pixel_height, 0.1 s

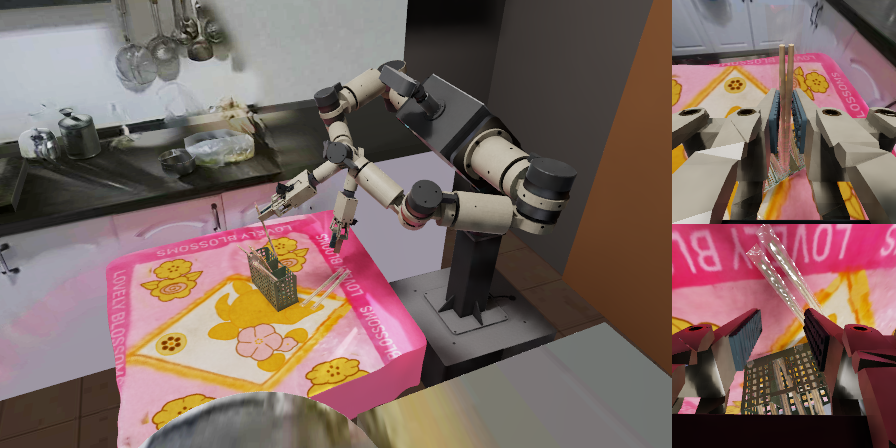R -4 1002 1329, -24 93 -29, 33 -20 -92, 36. L -215 813 1236, -80 60 -6, -13 -7 99, 10. Camera 1125, 0 56 83, 100 0 0

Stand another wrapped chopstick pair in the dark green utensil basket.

R342252106508462509501 L264215312500500500497
